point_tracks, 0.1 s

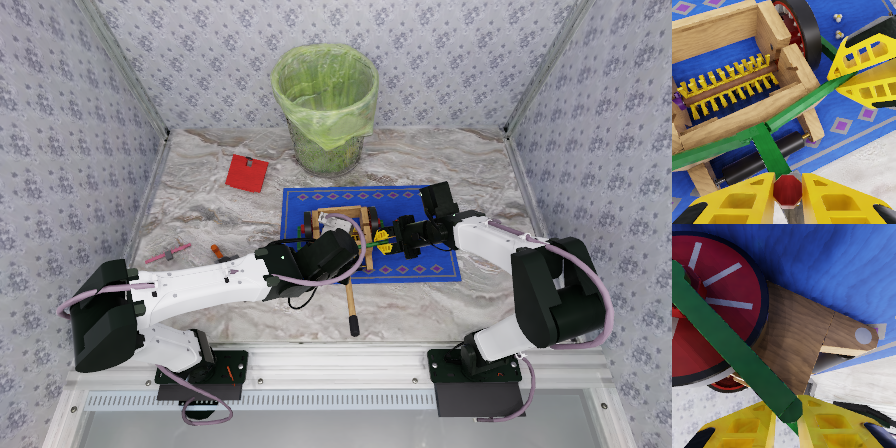R 112 47 858, -73 21 65, 19 98 -10, 10. L 15 69 777, 38 -12 92, 91 24 -34, 12. Camera 853, -1 -50 -87
0: (424.3, 233.4, 0.780)
1: (379.9, 237.0, 0.860)
2: (382.3, 248.7, 0.857)
10: (320.0, 267.4, 0.667)
11: (349.1, 256.7, 0.771)
12: (336.1, 252.8, 0.782)

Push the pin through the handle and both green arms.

0: (424.3, 233.4, 0.780)
1: (380.3, 238.9, 0.859)
2: (381.9, 246.8, 0.857)
10: (319.6, 265.4, 0.665)
11: (347.4, 253.7, 0.770)
12: (339.3, 251.3, 0.777)
